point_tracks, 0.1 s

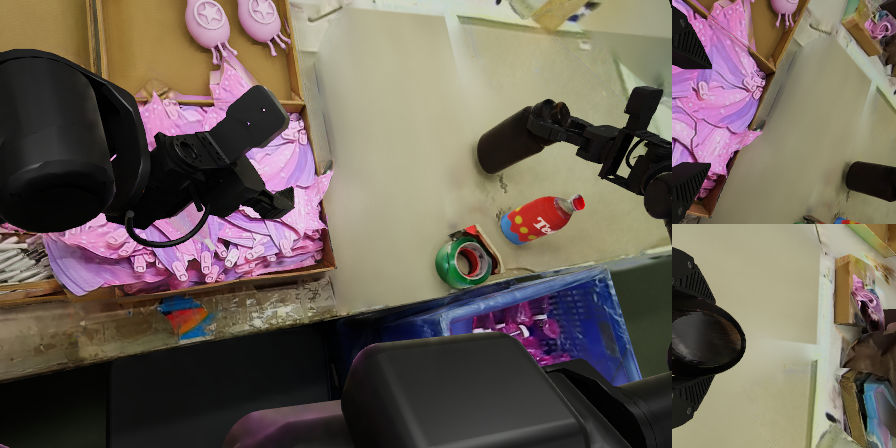R 448 -227 988, -47 -49 73, 88 -19 44, 64. L -97 -82 649, 21 -19 96, 58 82 3, 86. Camera 859, 37 -23 -90
0: (590.6, 139.3, 0.900)
1: (528.5, 121.5, 0.970)
2: (554.9, 118.0, 1.006)
10: (231.9, 173.1, 0.533)
11: (289.4, 196.7, 0.650)
12: (246.3, 135.9, 0.647)

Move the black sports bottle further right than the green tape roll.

0: (603.0, 138.2, 0.918)
1: (549.0, 118.4, 0.998)
2: (563.0, 117.0, 1.016)
10: (232.1, 173.0, 0.533)
11: (289.5, 196.6, 0.650)
12: (246.3, 135.8, 0.647)
